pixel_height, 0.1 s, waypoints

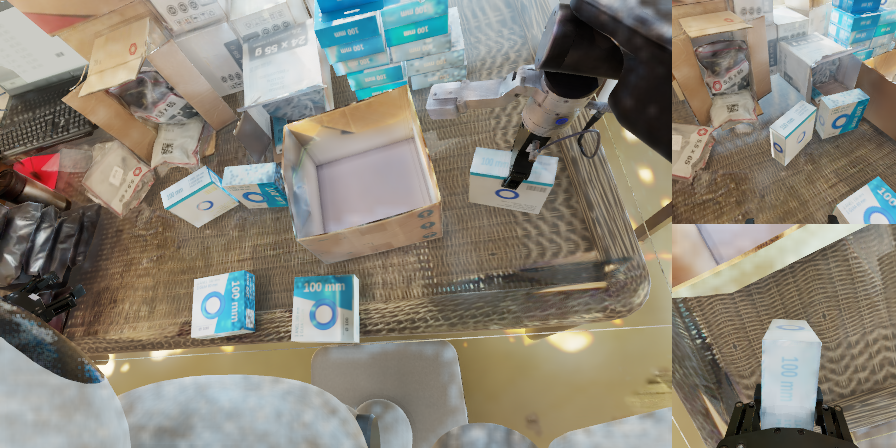R 127 571 300, -13 99 5, 33 -1 95, 45. L -641 481 137, 31 58 76, 92 0 -38, 69. Camera 718, -26 89 37, 96 28 0

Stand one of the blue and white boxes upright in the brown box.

R516160148506496497455
